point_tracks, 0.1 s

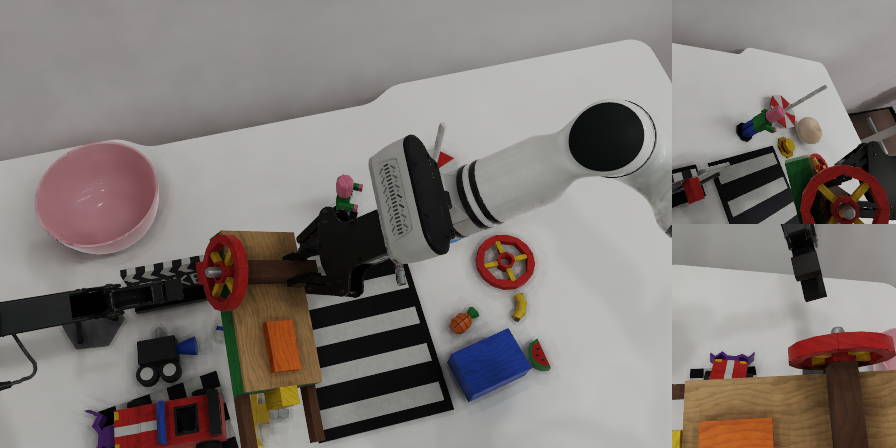R -37 45 699, -77 34 54, -20 -93 30, 18. L -159 60 613, 78 -10 62, 60 -13 -79, 32. Camera 804, 0 -46 -89
0: (396.0, 229.1, 0.634)
1: (303.0, 286.8, 0.693)
2: (296.2, 251.2, 0.705)
10: (12.4, 316.7, 0.539)
11: (169.2, 290.5, 0.592)
12: (145.7, 293.4, 0.633)

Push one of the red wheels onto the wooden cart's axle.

0: (395.9, 229.2, 0.634)
1: (301.2, 278.4, 0.696)
2: (297.6, 259.6, 0.702)
10: (2.0, 322.4, 0.533)
11: (161.2, 295.2, 0.587)
12: (138.0, 297.8, 0.628)
